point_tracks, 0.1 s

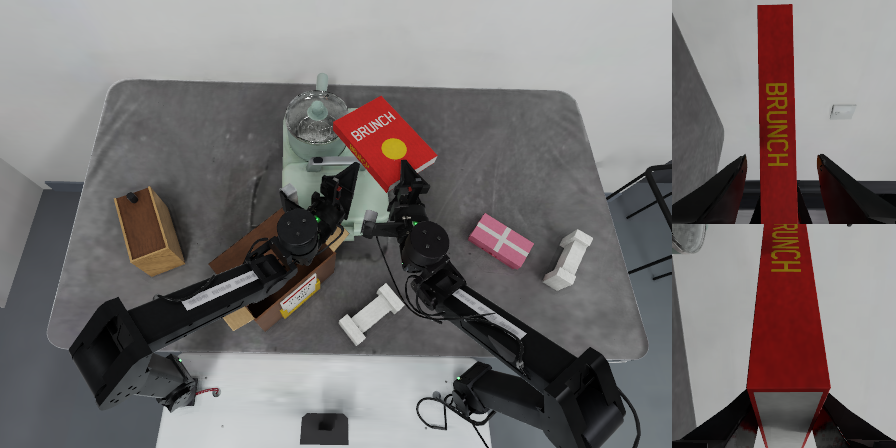R 130 -104 757, -6 -91 41, 3 -41 -91, 26. L 33 -92 744, 52 -77 37, 6 -40 -91, 40. Camera 941, 4 -39 -92
0: (413.0, 227.1, 0.708)
1: (402.0, 175.7, 0.778)
2: (406.5, 162.8, 0.736)
10: (319.6, 224.1, 0.700)
11: (355.4, 166.0, 0.717)
12: (352.3, 182.5, 0.772)

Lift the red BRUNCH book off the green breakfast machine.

0: (413.0, 227.1, 0.708)
1: (403.2, 172.2, 0.766)
2: (405.2, 166.6, 0.748)
10: (324.4, 215.1, 0.709)
11: (360.1, 158.2, 0.726)
12: (357.0, 175.4, 0.781)
